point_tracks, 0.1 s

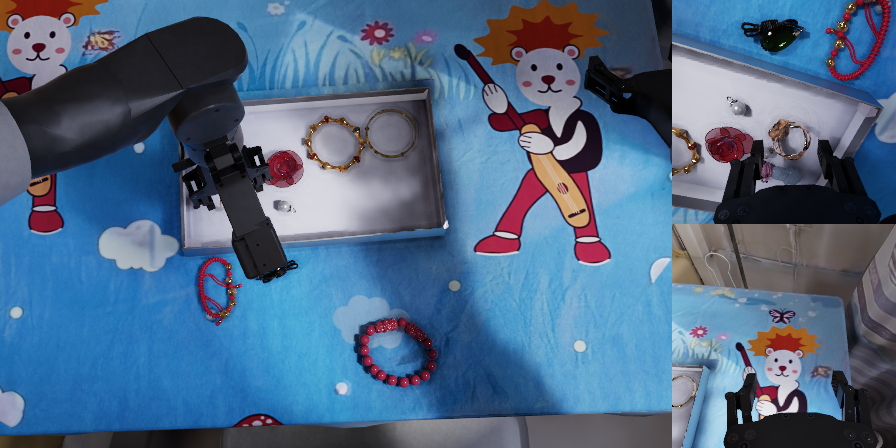R 287 -156 769, -10 -62 77, 99 -15 1, 72. L -116 -36 908, 0 29 96, -93 36 -11, 50. Camera 906, 0 -29 -96
0: (693.1, 128.1, 0.676)
1: (589.2, 68.2, 0.769)
2: (684.3, 54.3, 0.770)
10: (218.1, 151.5, 0.793)
11: (203.8, 203.0, 0.904)
12: (261.9, 180.8, 0.912)

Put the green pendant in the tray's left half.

10: (213.8, 138.6, 0.765)
11: (199.7, 193.2, 0.876)
12: (260.1, 170.2, 0.883)
